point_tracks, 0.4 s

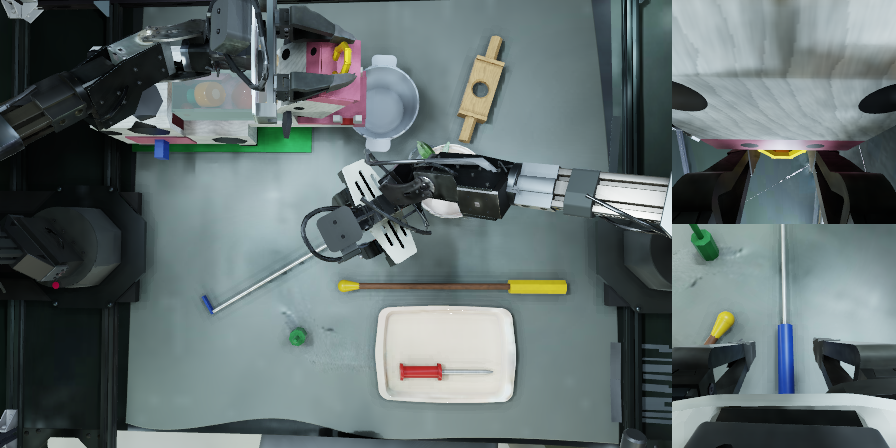R 17 13 788, -48 33 81, -49 -87 7, 48. L 12 -194 597, 100 1 4, 1 -100 5, 39. Camera 859, -5 -3 -100
0: (390.7, 204.3, 0.691)
1: (357.7, 251.7, 0.786)
2: (336.2, 213.5, 0.791)
10: (243.1, 55.0, 0.592)
11: (346.7, 32.7, 0.598)
12: (346.2, 82.7, 0.595)

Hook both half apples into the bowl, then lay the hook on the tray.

0: (384.4, 207.8, 0.703)
1: (352.2, 254.2, 0.798)
2: (331.2, 217.0, 0.803)
10: (243.0, 55.0, 0.592)
11: (346.6, 35.3, 0.598)
12: (346.1, 80.0, 0.595)
